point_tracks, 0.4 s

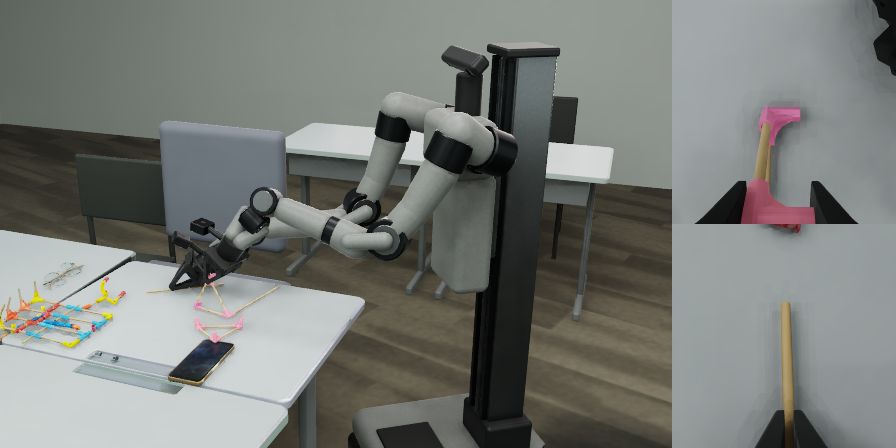R -409 156 1958, -81 59 1, -23 -34 91, 3. L -293 126 1822, -51 67 54, 51 -28 82, 24. Base. Camera 832, 0 -94 -34
0: (212.3, 258.0, 1.956)
1: (174.1, 287.9, 1.947)
2: (173.7, 284.1, 1.969)
10: (233.4, 244.2, 1.757)
11: (217.1, 274.5, 1.840)
12: (205.3, 280.7, 1.805)
base: (0.000, 0.000, 0.000)

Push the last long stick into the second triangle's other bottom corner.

0: (225.0, 251.8, 1.968)
1: (188.6, 283.5, 1.946)
2: (186.7, 280.4, 1.963)
10: (234.0, 243.3, 1.759)
11: (214.6, 275.3, 1.833)
12: (209.2, 278.2, 1.816)
base: (0.000, 0.000, -0.001)
